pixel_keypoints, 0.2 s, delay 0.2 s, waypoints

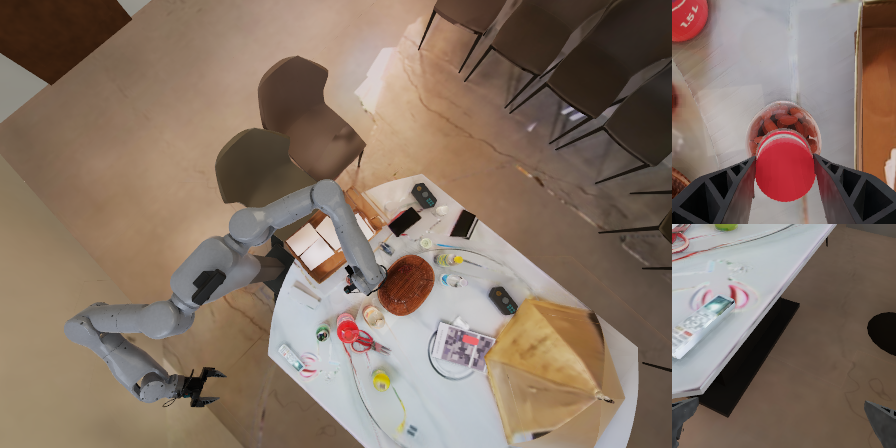R -475 672 1155, 78 34 52, -30 94 -17, 82. L 79 240 1189, -13 26 96, -64 -76 12, 29. Camera 1427, 0 -15 -99

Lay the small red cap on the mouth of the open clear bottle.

L525581504516579503521589505
